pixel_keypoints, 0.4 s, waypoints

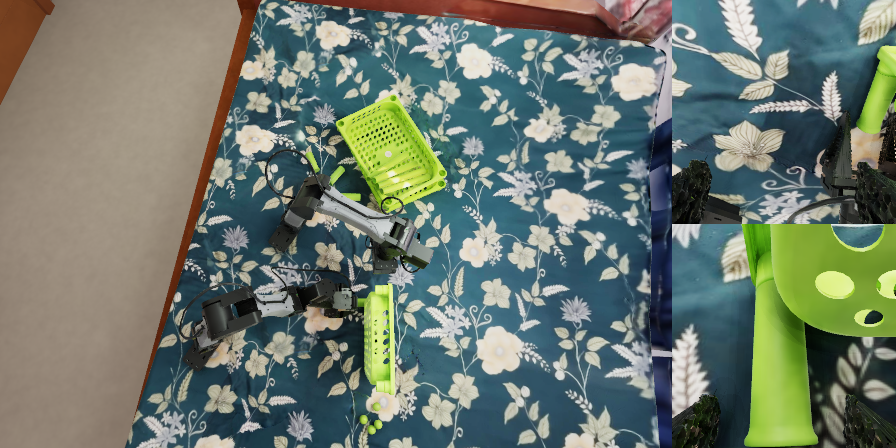R 52 264 1226, 79 21 58, -3 95 -31, 62. L 127 105 1116, -14 32 94, 6 95 -32, 73. Camera 1265, 0 -29 -96

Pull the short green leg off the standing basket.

R488613501517601500516632504 L551535500542572500539528500
